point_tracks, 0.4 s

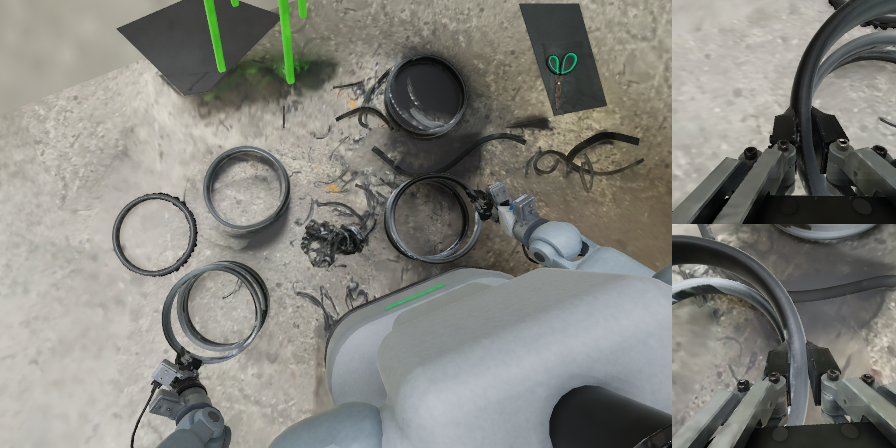R 384 -89 1022, -30 -45 84, 86 -51 3, 13. L -411 337 949, -48 -28 83, 58 -81 7, 12. Camera 1115, 1 -7 -100
0: (499.2, 210.4, 0.921)
1: (465.5, 195.8, 1.021)
2: (475.4, 189.9, 1.022)
10: (187.2, 379.8, 0.849)
11: (184.7, 345.9, 0.950)
12: (177.4, 355.9, 0.948)

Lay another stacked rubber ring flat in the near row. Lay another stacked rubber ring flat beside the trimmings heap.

0: (499.0, 210.0, 0.919)
1: (467.1, 194.1, 1.020)
2: (473.0, 190.6, 1.020)
10: (187.7, 378.9, 0.850)
11: (183.9, 346.7, 0.950)
12: (179.3, 352.9, 0.949)
